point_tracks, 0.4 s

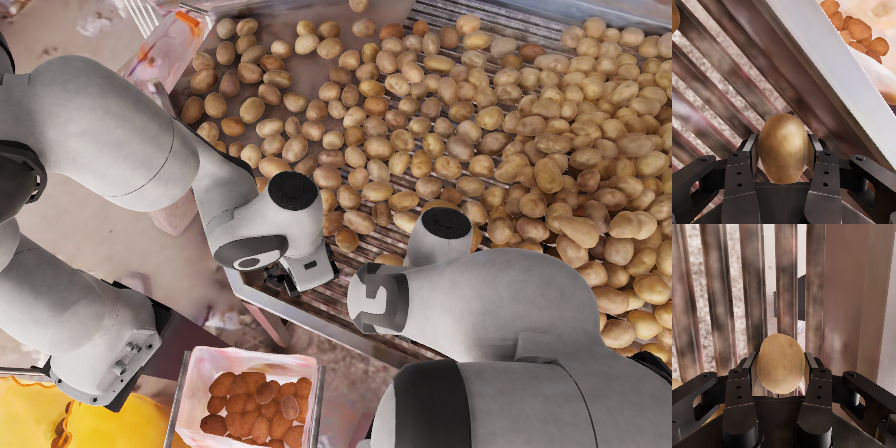R 146 194 944, -2 60 80, -44 71 -55, 40. L -72 109 980, -4 48 88, -91 35 -23, 41. Camera 995, 0 -36 -93
0: (422.0, 294.4, 0.849)
1: (417.3, 312.2, 0.961)
2: (406.2, 337.8, 0.928)
10: (298.0, 252.7, 0.874)
11: (285.7, 284.1, 0.973)
12: (314.0, 272.7, 0.986)

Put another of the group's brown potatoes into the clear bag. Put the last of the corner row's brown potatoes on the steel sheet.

0: (405.8, 268.3, 0.773)
1: (398.9, 297.9, 0.876)
2: (395.1, 307.2, 0.866)
10: (293.8, 181.1, 0.824)
11: (292.5, 213.5, 0.932)
12: (302.7, 209.7, 0.935)
